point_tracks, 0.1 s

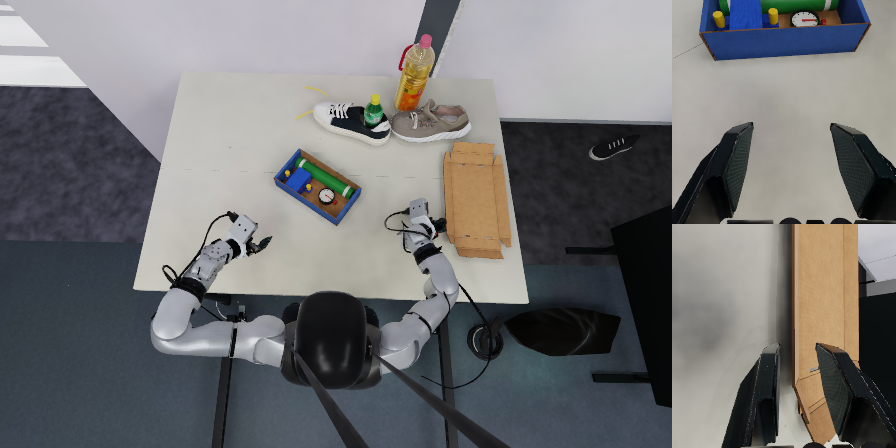R 316 -5 1022, 68 -26 68, 65 -23 -73, 23. L -203 22 920, 51 -36 78, 76 62 -20, 53. Camera 1000, 2 -33 -95
0: (420.0, 233.2, 0.940)
1: (434.1, 223.9, 1.038)
2: (446.5, 220.7, 1.006)
10: (228.6, 250.4, 0.826)
11: (271.4, 240.5, 0.913)
12: (252.4, 223.6, 0.928)

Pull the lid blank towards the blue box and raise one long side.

0: (420.7, 234.3, 0.943)
1: (435.1, 225.1, 1.041)
2: (447.6, 221.7, 1.008)
10: (228.7, 250.4, 0.826)
11: (271.6, 240.6, 0.913)
12: (252.4, 223.6, 0.928)
